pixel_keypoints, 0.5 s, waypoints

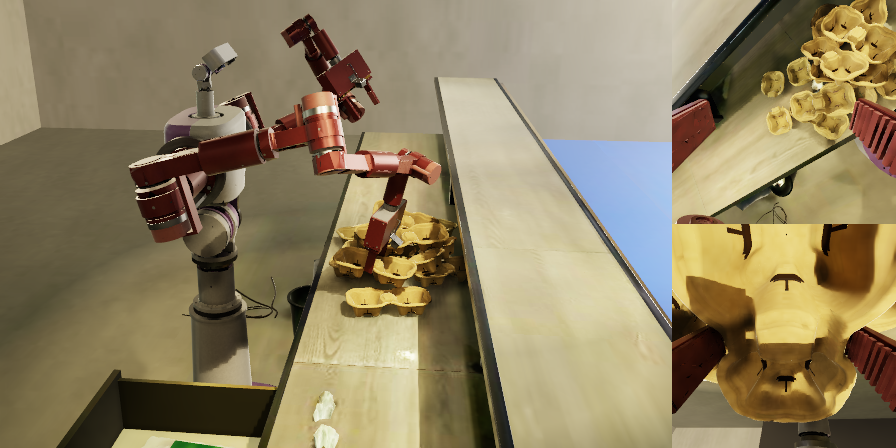R 102 95 1881, -21 85 48, -39 38 -84, 81. L 89 -349 2165, 55 81 22, -60 56 -56, 92. Camera 851, 0 -94 -34

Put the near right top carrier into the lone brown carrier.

R562506481550560473555582470 L508276501
